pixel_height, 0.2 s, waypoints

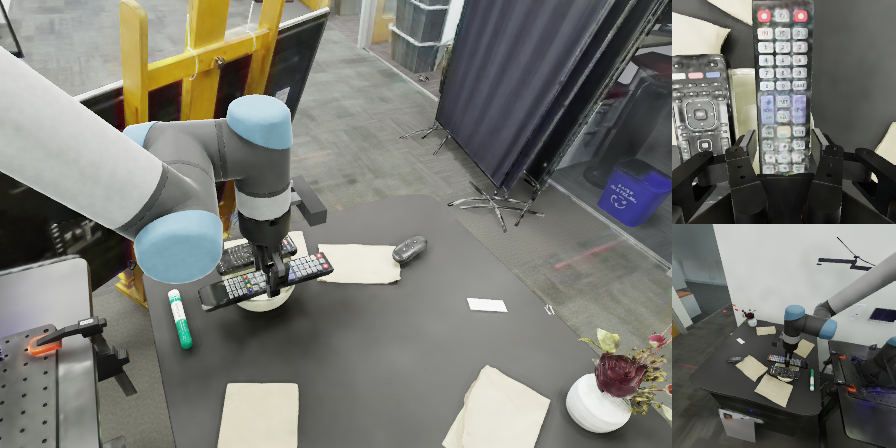R -73 526 458, 0 100 0, 46 0 -89, 50. Camera 613, 5 66 75, 100 -8 0

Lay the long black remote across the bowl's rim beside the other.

R268270102500500500505
